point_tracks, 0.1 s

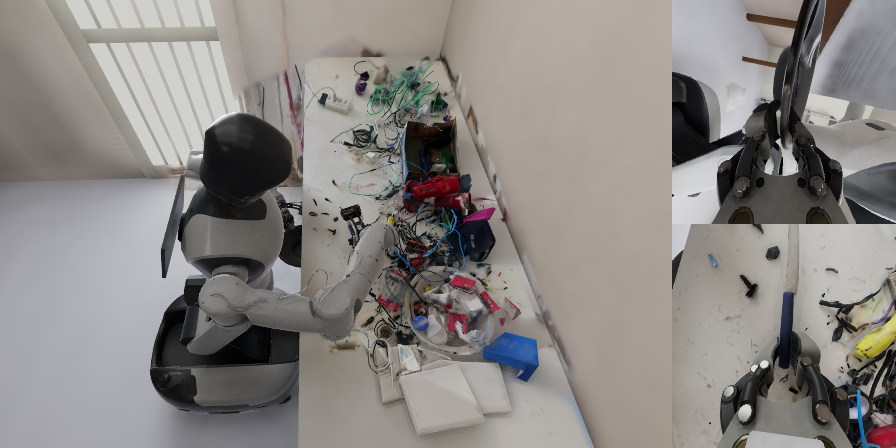R 74 53 1400, -25 3 97, 91 -33 25, 15. L -175 40 1584, 51 80 -31, 23 -48 -85, 9. Camera 1184, 0 -61 -80
0: (366.5, 238.4, 1.284)
1: (351.6, 239.6, 1.395)
2: (360.0, 236.5, 1.404)
10: (281.5, 210.9, 1.621)
11: (295.2, 231.8, 1.572)
12: (294.2, 234.9, 1.596)

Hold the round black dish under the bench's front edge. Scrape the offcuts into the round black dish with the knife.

0: (366.8, 238.2, 1.282)
1: (353.8, 238.9, 1.396)
2: (358.6, 237.1, 1.401)
10: (282.4, 212.0, 1.619)
11: (295.6, 233.6, 1.573)
12: (294.9, 235.7, 1.590)
